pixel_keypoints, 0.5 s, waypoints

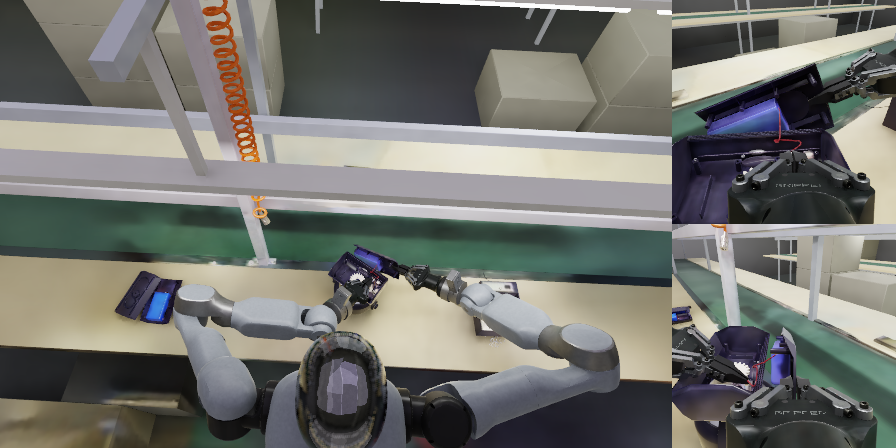R 200 145 1334, -75 -29 59, 60 -68 43, 5. L 124 190 1345, 57 -32 75, 75 57 -33, 3. Camera 1412, 2 -52 -86

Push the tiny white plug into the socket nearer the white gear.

R589583500557565502559561498 L517606502540587500531577503
